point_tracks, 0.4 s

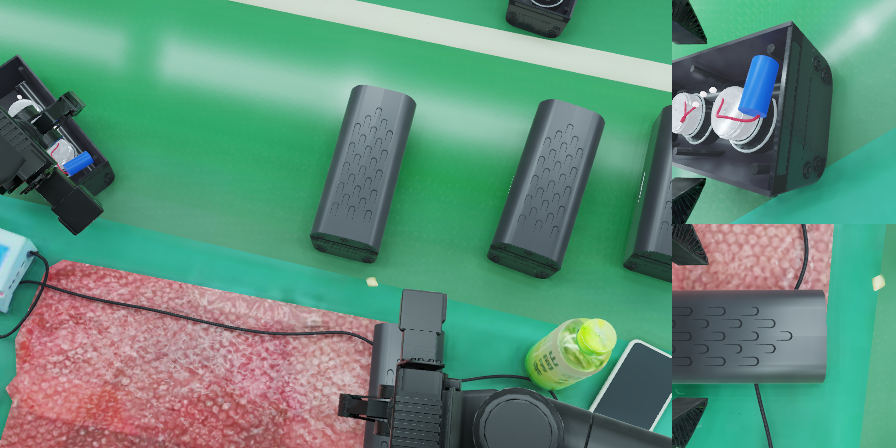R 87 233 934, 0 23 97, 99 11 -3, 108. L -409 -124 1048, -20 -18 96, -75 67 -3, 108. Camera 985, 0 -33 -94
0: (416.0, 413.3, 0.817)
1: (354.5, 405.8, 0.936)
2: (457.5, 418.0, 0.933)
10: (24.4, 141.3, 0.932)
11: (6.8, 165.4, 1.046)
12: (76.5, 104.2, 1.049)

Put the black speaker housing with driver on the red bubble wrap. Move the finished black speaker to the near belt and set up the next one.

0: (414.3, 415.0, 0.831)
1: (354.0, 407.9, 0.949)
2: (455.3, 419.8, 0.946)
10: (25.6, 139.4, 0.943)
11: (8.0, 163.3, 1.057)
12: (76.8, 102.9, 1.061)
